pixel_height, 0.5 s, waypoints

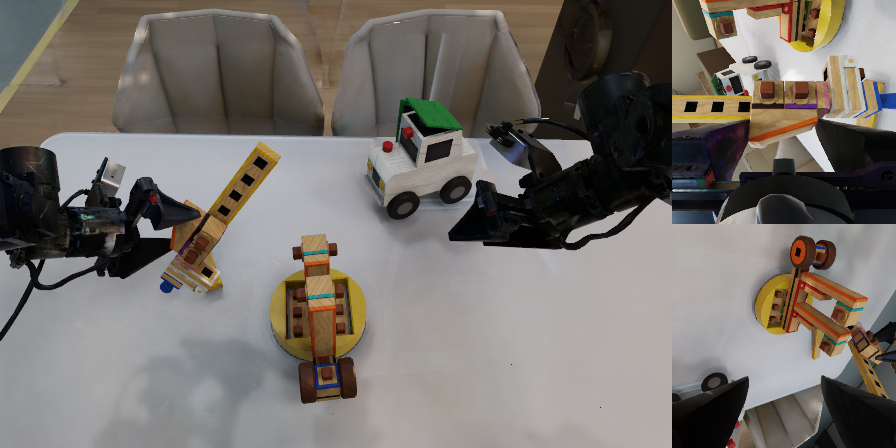R 157 441 350, -60 77 19, -79 -54 -30, 58. L -202 508 418, 68 54 49, -58 81 -8, 63. Camera 702, 0 76 64, 100 0 0

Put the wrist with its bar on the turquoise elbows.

R388204311499485555491 L213215242558541521460
